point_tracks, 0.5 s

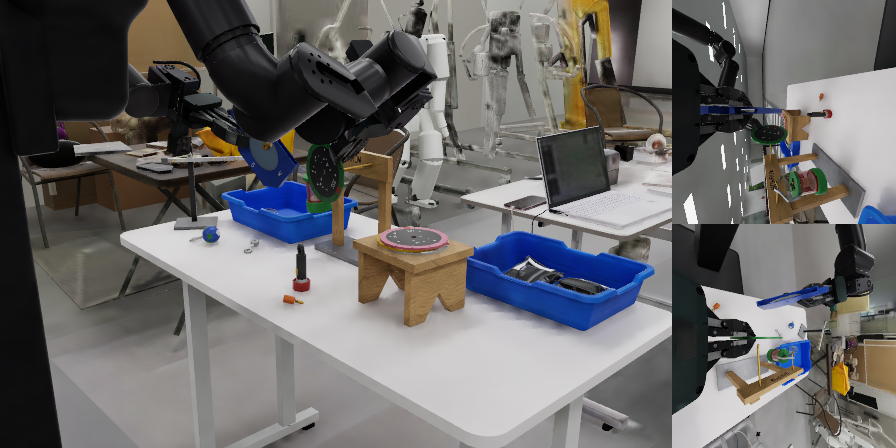R 4 -131 1316, -44 43 78, 81 -18 56, 4. L -180 -171 1362, 76 49 -43, 60 -28 75, 12. Camera 540, -1 -96 -30
0: (367.5, 122.8, 1.222)
1: (332.7, 157.6, 1.309)
2: (342.9, 156.1, 1.323)
10: (206.3, 114.0, 1.413)
11: (252.1, 137.6, 1.374)
12: (240.9, 140.5, 1.350)

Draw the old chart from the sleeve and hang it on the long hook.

0: (379.2, 122.2, 1.238)
1: (345.1, 156.4, 1.327)
2: (353.3, 155.2, 1.338)
10: (206.3, 114.1, 1.413)
11: (250.0, 138.2, 1.369)
12: (243.1, 140.0, 1.354)
